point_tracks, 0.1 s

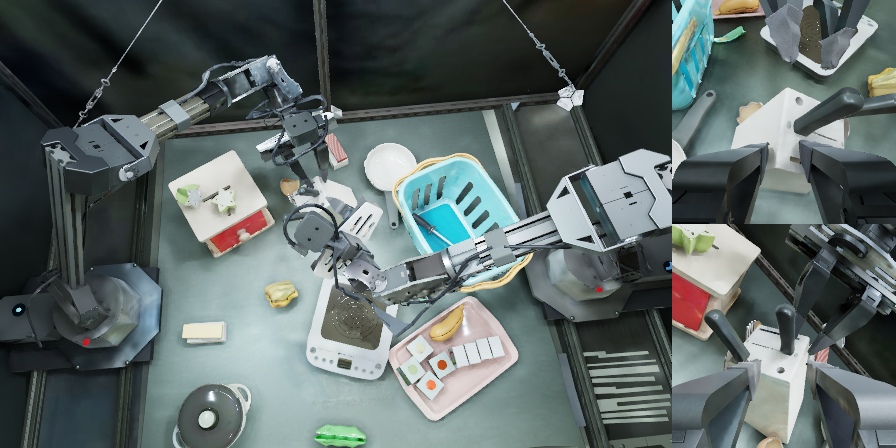R -21 -26 787, -45 -55 70, 58 -78 -24, 33. L -37 -85 837, 37 84 40, -88 46 -15, 21. Camera 878, -2 -38 -93
0: (355.9, 248.8, 0.703)
1: (315.8, 220.9, 0.794)
2: (332.7, 197.9, 0.781)
10: (290.8, 121.9, 0.789)
11: (307.2, 184.7, 0.834)
12: (326.1, 175.1, 0.840)

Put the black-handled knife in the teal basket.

0: (350.9, 247.5, 0.710)
1: (310.2, 217.7, 0.797)
2: (327.5, 194.7, 0.782)
10: (291.1, 123.4, 0.794)
11: (307.0, 185.7, 0.839)
12: (325.3, 176.6, 0.845)
